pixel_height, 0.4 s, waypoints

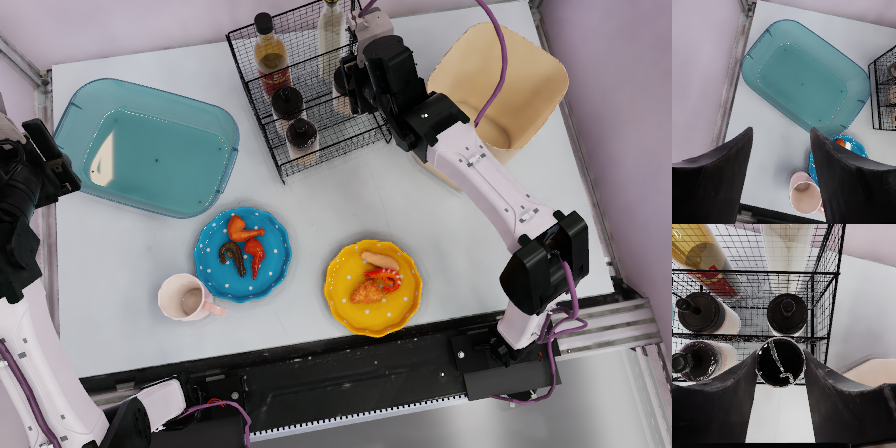R 40 818 478, -34 56 76, 91 1 41, 40. L -405 661 261, -28 58 76, 94 0 34, 54. Camera 1046, -1 97 26, 100 1 0

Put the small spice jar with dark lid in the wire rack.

R360107140496500498460 L042164386500500500501
